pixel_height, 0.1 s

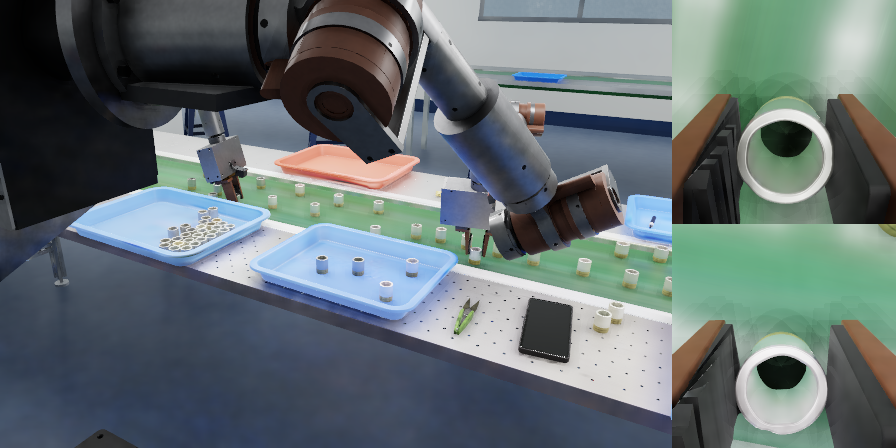R 285 450 1008, 8 96 25, 95 0 -33, 24. L -259 459 1341, 24 97 -8, -28 -1 -96, 23. Camera 478, 0 37 93, 100 0 0

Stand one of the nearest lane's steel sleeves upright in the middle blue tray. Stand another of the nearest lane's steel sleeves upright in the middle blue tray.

R477245032500500500491 L235195024500500500490
